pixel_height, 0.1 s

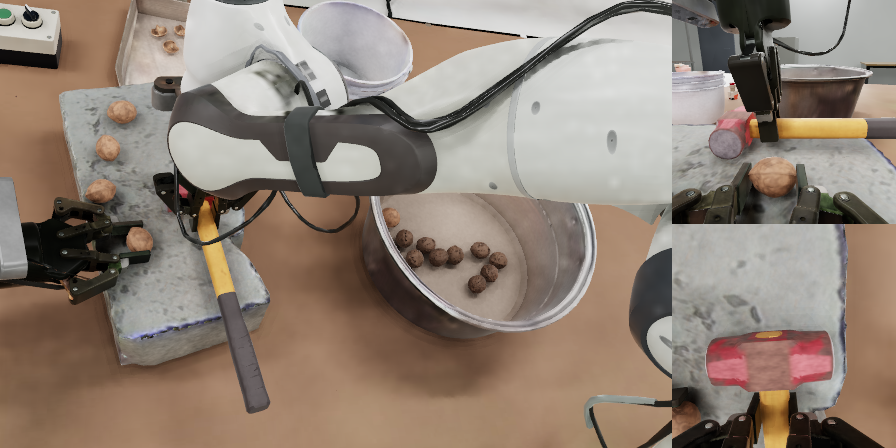R 9 728 437, 1 99 -11, 95 2 30, 25. L -72 736 395, 92 16 35, 35 0 -94, 40. Camera 847, 22 83 52, 97 -25 0

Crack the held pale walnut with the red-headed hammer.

R198210118508496499475 L137243104499499502460
